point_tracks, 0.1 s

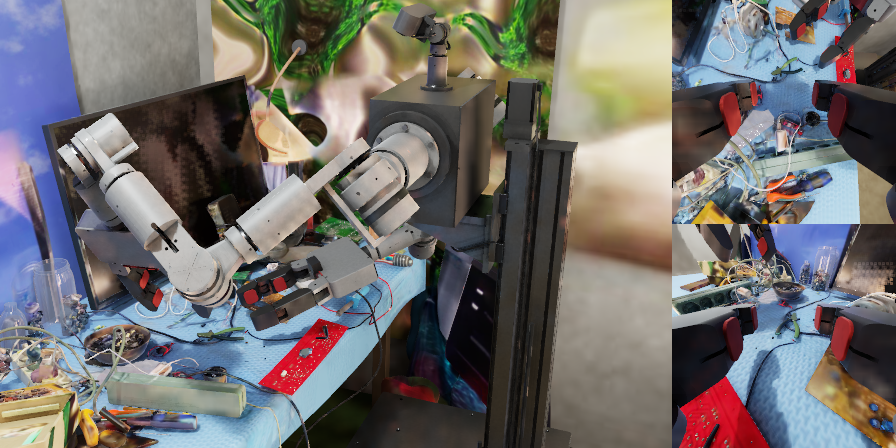R -191 191 1797, -89 40 -20, -34 -33 88, 106. L -322 164 1637, 24 59 77, 92 11 -37, 106. Camera 866, 0 -94 -34
0: (299.5, 286.1, 1.821)
1: (258.8, 320.3, 1.742)
2: (244.9, 296.9, 1.853)
10: (155.9, 272.0, 1.544)
11: (206.3, 308.1, 1.613)
12: (154.4, 299.1, 1.660)

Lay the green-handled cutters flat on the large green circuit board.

0: (298.2, 288.8, 1.818)
1: (255.5, 322.0, 1.742)
2: (244.2, 298.3, 1.855)
